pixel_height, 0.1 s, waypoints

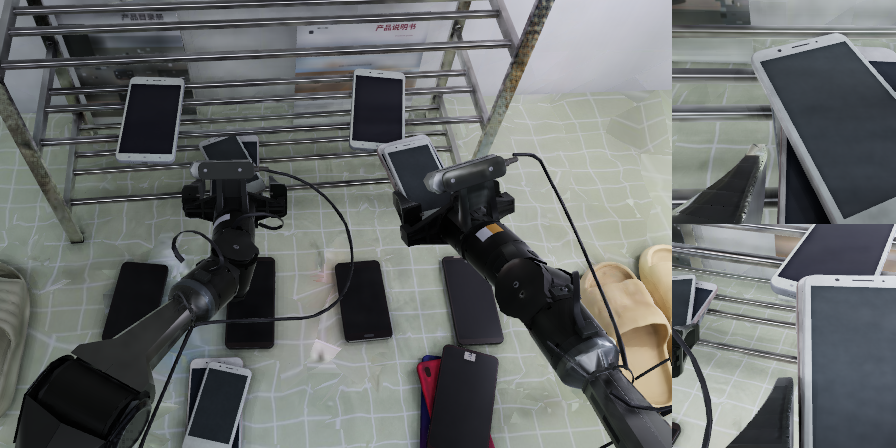R 159 645 462, -31 45 84, 93 -3 36, 76. L -105 795 575, -7 43 90, 100 1 7, 100. Camera 903, 5 84 54, 100 -6 0

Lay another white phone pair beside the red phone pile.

R422239220499501501484 L237182097498501501501
